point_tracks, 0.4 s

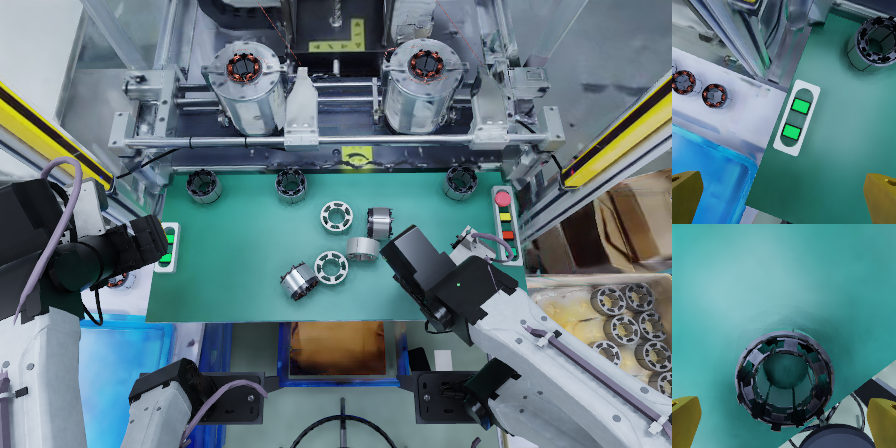R 173 107 672, 21 6 97, 78 59 -21, 85. L -321 31 596, -15 -13 98, 94 -33 10, 85. Camera 944, -1 -34 -94
0: (442.4, 295.5, 0.555)
1: (413.6, 268.4, 0.683)
2: (465.8, 307.6, 0.661)
10: (82.6, 263.1, 0.479)
11: (154.9, 232.9, 0.602)
12: (84.4, 256.9, 0.591)

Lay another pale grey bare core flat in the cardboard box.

0: (412.6, 315.7, 0.523)
1: (383.8, 266.3, 0.641)
2: (441.2, 300.9, 0.636)
10: (82.6, 263.2, 0.479)
11: (155.2, 232.8, 0.602)
12: (84.0, 257.0, 0.591)
